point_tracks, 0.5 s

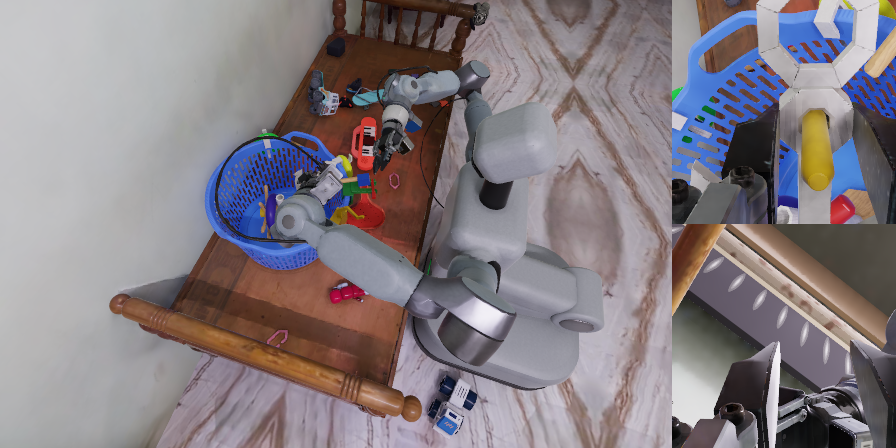R 118 -151 934, -30 87 -39, 55 -18 -82, 29. L -44 -128 923, 8 -41 91, 69 68 24, 27. Camera 1180, 0 -51 -86
0: (389.5, 135.8, 0.981)
1: (373.3, 171.8, 0.954)
2: (384.9, 166.3, 0.914)
10: (313.6, 191.1, 0.814)
11: (325.9, 183.2, 0.928)
12: (313.7, 170.9, 0.917)

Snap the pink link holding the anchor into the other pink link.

0: (396.5, 151.4, 0.971)
1: (385.9, 191.6, 0.954)
2: (400.3, 188.2, 0.919)
10: (313.6, 191.1, 0.814)
11: (322.5, 179.7, 0.925)
12: (317.3, 174.4, 0.920)
